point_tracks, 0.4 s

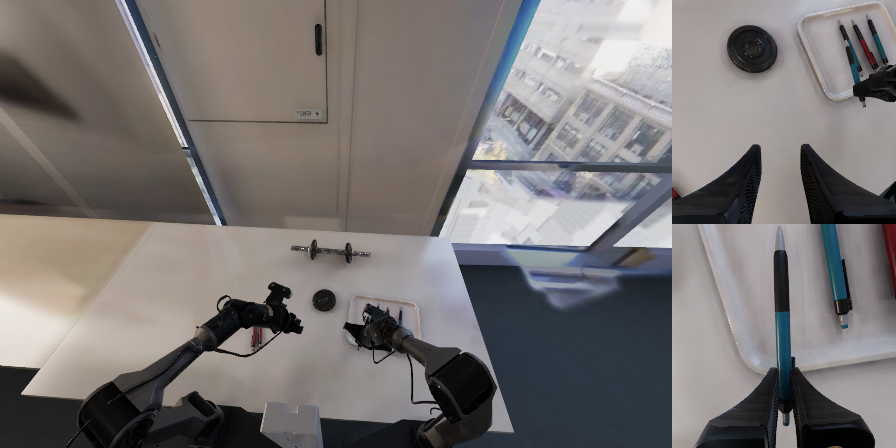R 87 395 883, -20 52 83, 89 45 -7, 9. L -132 296 795, 42 40 81, 83 19 -52, 30. Camera 952, 1 -71 -71
0: (372.6, 334.5, 0.783)
1: (357.6, 338.1, 0.884)
2: (365.4, 342.3, 0.882)
10: (267.7, 316.5, 0.697)
11: (298.9, 323.9, 0.782)
12: (286.8, 317.5, 0.808)

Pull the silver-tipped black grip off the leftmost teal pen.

0: (369.6, 343.8, 0.756)
1: (350.9, 340.2, 0.860)
2: (355.5, 344.0, 0.861)
10: (287.9, 310.2, 0.719)
11: (316.2, 325.1, 0.789)
12: (304.9, 318.5, 0.820)
